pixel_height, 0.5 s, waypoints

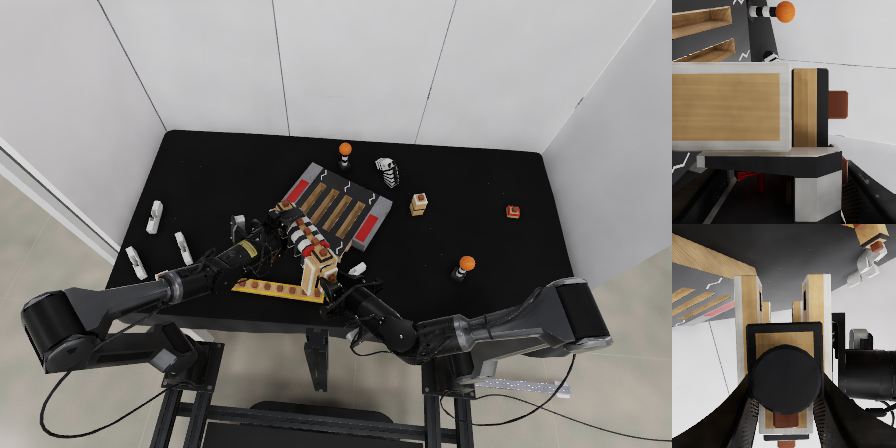R 5 736 286, -59 44 68, -81 -28 -52, 31. L -81 738 425, 64 30 71, 16 -95 26, 61. Camera 922, 2 87 50, 100 -2 0

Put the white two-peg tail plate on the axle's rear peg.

R332276188501505499469 L299228185499504500459
